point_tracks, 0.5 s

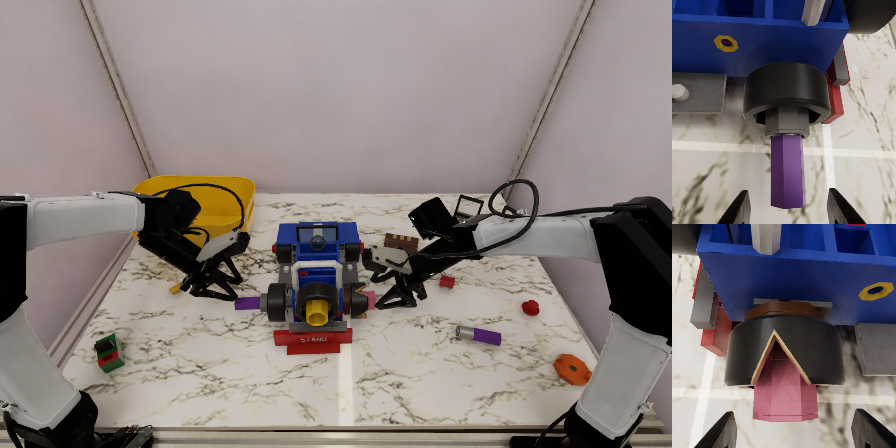R 91 143 706, -73 54 42, -5 -66 75, 66. L -211 129 684, 70 60 38, 4 50 -87, 47. Camera 647, 1 -76 -65
0: (426.5, 263.4, 0.655)
1: (382.0, 308.1, 0.674)
2: (376.1, 275.4, 0.738)
10: (182.5, 253.6, 0.639)
11: (229.8, 298.0, 0.655)
12: (237.2, 276.3, 0.713)

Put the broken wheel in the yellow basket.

0: (420.8, 271.8, 0.665)
1: (377.4, 316.0, 0.683)
2: (372.2, 283.3, 0.749)
10: (182.6, 253.6, 0.639)
11: (229.7, 298.2, 0.655)
12: (237.2, 276.2, 0.714)
